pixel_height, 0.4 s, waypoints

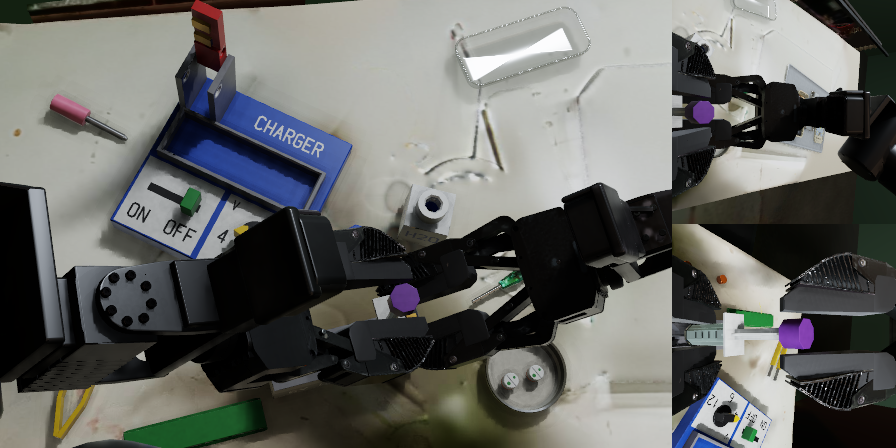R 110 743 158, -85 47 -23, -26 -1 96, 20. L 101 650 155, 79 57 22, 27 0 -96, 28. Camera 857, 8 95 31, 100 -8 0

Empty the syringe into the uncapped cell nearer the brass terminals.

R401320111500500500487 L407298207500500500501
